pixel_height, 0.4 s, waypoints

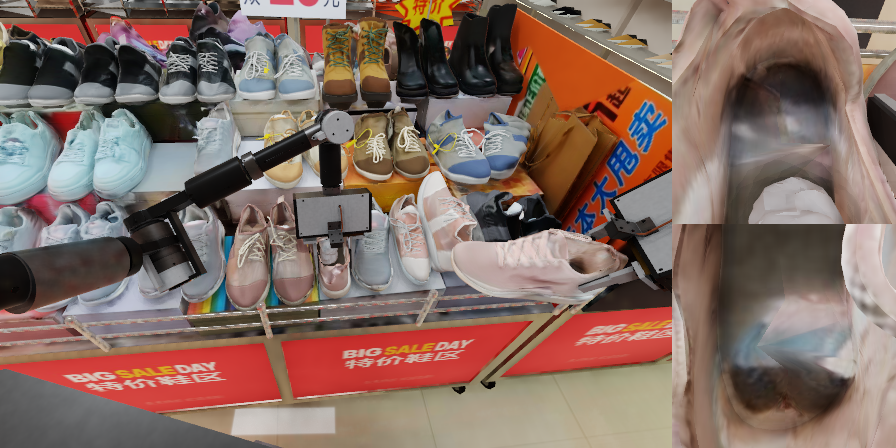R 408 410 305, -50 86 10, 19 0 98, 74. L 14 565 410, 6 91 -42, -99 0 -15, 67. Base. Head 13 47. Camera 638, 2 73 68, 100 -3 0

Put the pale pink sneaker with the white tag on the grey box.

R580265228500500500460 L335263080500499499458 B500500500 E499500
